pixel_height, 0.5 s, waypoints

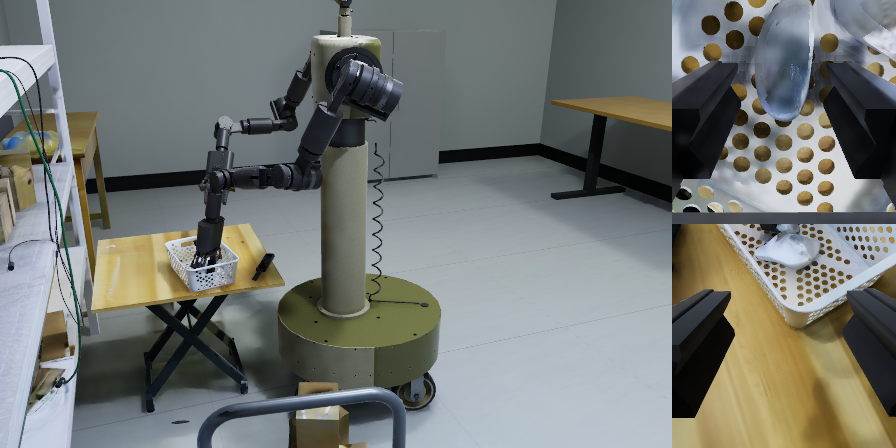R -435 654 2031, -2 71 -71, -100 1 4, 51. L -430 821 1765, -20 97 11, 49 0 87, 41. Base. Camera 848, 0 34 94, 100 0 0

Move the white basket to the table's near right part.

R216203190504496502499 L203248121500500500501
